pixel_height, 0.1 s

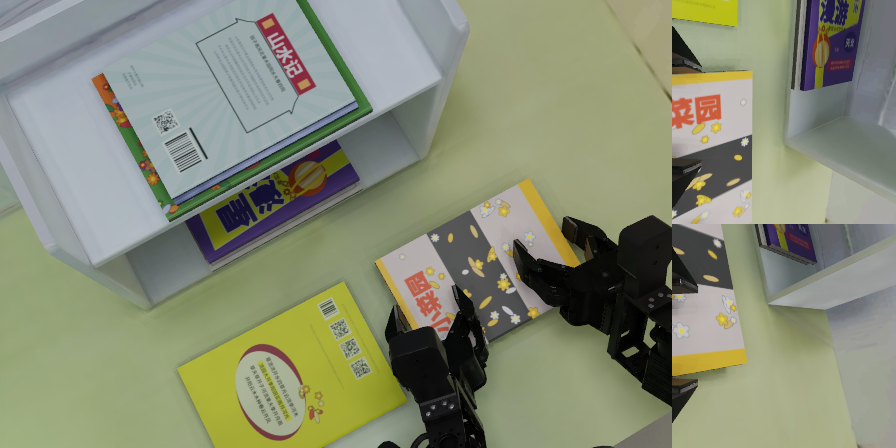R 242 1033 207, -47 56 68, 88 23 42, 65. L 107 1036 129, -8 56 82, 92 -28 28, 65. Camera 1086, 0 98 21, 100 0 0

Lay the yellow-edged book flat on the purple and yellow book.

R504252057498497503498 L412307060501497498497
